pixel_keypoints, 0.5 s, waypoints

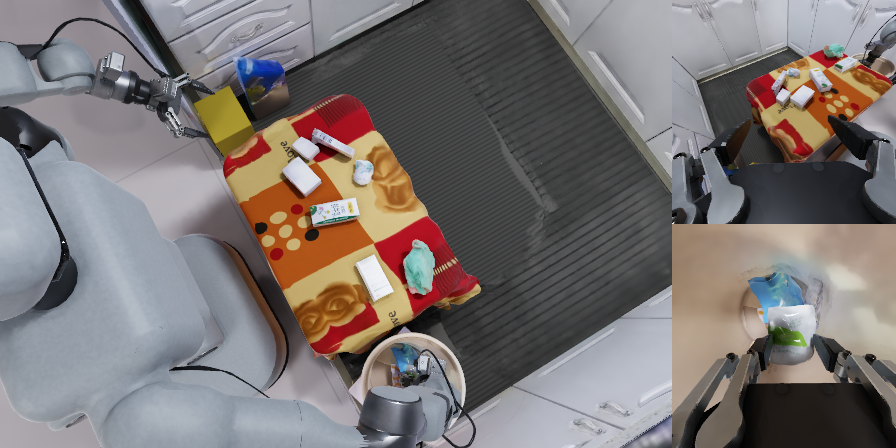R 229 452 1314, 1 22 98, 99 15 -4, 56. L -284 -249 1046, 78 18 60, -6 98 -21, 100. Camera 1700, 0 -21 -98

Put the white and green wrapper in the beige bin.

R587737509563725508597734508 L325312500375375500381303500
